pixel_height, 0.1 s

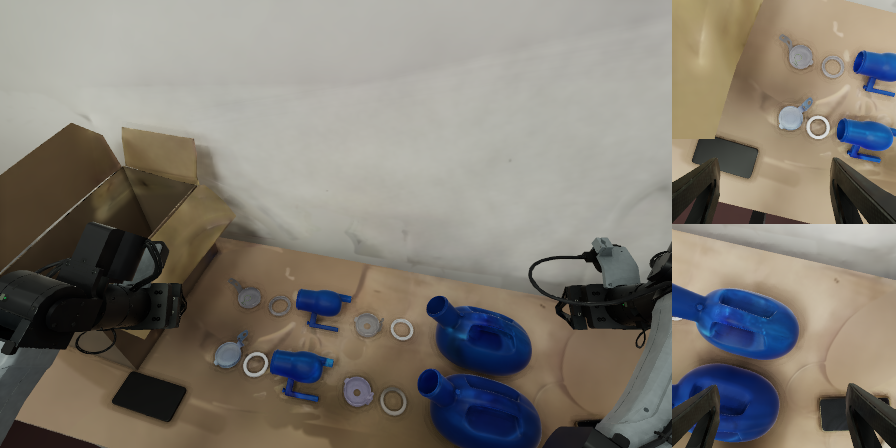R 430 553 319, 0 89 46, 100 0 1, 79. L -300 535 316, 0 86 52, 100 -1 1, 69. Camera 864, 0 73 69, 100 0 0

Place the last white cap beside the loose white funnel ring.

done
